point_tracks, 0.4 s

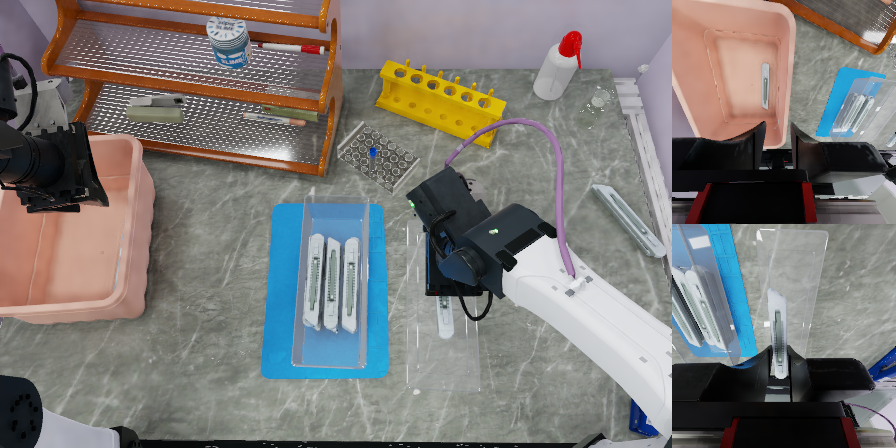R 157 87 767, 1 11 99, 100 0 -1, 22. L -336 -31 713, 8 2 100, 98 -16 -8, 38. Camera 845, -3 -42 -91
0: (462.4, 284.8, 0.647)
1: (429.5, 284.0, 0.767)
2: (458.4, 284.0, 0.766)
10: (29.2, 193.7, 0.593)
11: (108.3, 197.4, 0.711)
12: (67.4, 204.4, 0.715)

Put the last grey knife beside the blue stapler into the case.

0: (359.3, 267.2, 0.658)
1: (352.3, 267.9, 0.777)
2: (365.9, 268.5, 0.776)
10: (-3.3, 200.7, 0.651)
11: (80.7, 208.1, 0.765)
12: (44.3, 212.7, 0.774)
